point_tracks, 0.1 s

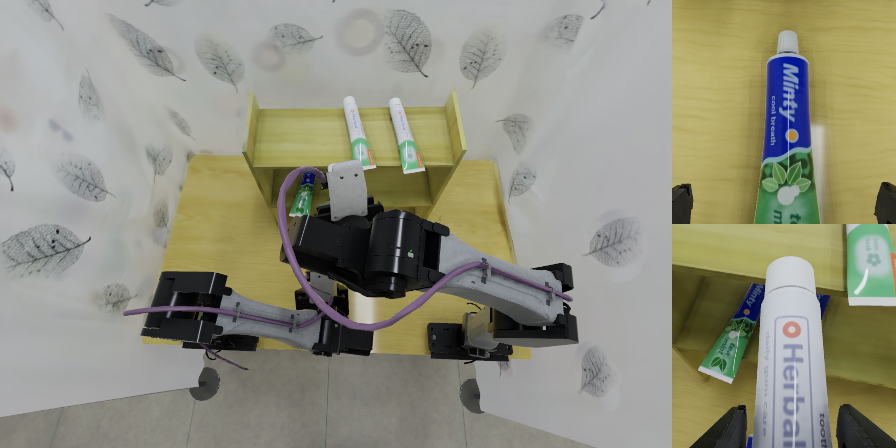R 11 -33 553, -12 -49 86, 98 -19 3, 34. L -33 161 806, -2 -37 93, 100 -4 0, 70. Camera 896, -2 -40 -92
0: (354.8, 242.3, 0.449)
1: (327.0, 207.5, 0.552)
2: (358.2, 201.6, 0.554)
10: (321.6, 319.7, 0.695)
11: (340.9, 287.9, 0.806)
12: (304.7, 289.4, 0.806)

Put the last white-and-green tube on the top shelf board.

0: (356.0, 242.3, 0.447)
1: (337.4, 205.0, 0.550)
2: (349.0, 202.9, 0.551)
10: (321.6, 319.6, 0.695)
11: (340.7, 287.9, 0.807)
12: (304.4, 289.4, 0.806)
